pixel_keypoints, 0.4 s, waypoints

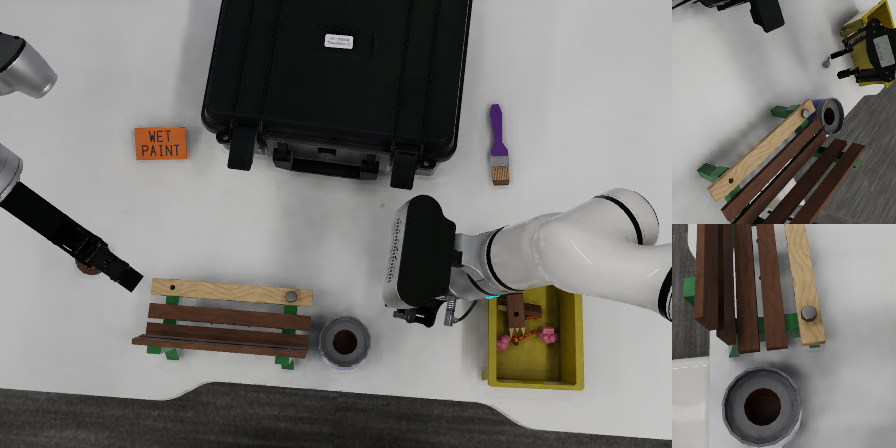R 70 70 929, -40 19 90, 14 -95 27, 28. L -197 44 779, 57 55 61, 60 23 -77, 22. Camera 975, 0 -23 -97

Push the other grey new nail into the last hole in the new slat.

R715535481622545478646485477 L181460500
